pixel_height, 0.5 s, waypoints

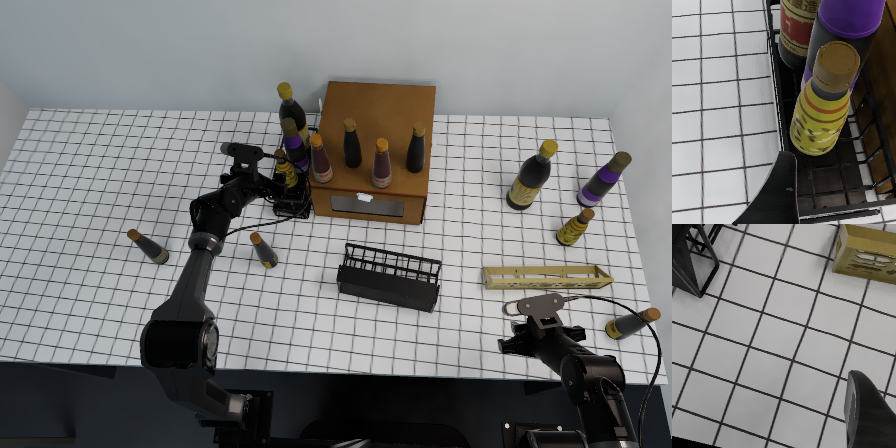R 275 851 182, -9 86 51, 99 1 16, 24. L -234 811 523, 19 67 71, 97 -1 -25, 68. Camera 1029, -9 90 43, 100 10 0

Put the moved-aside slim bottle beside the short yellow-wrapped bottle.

R523326178 L246251202484483504502
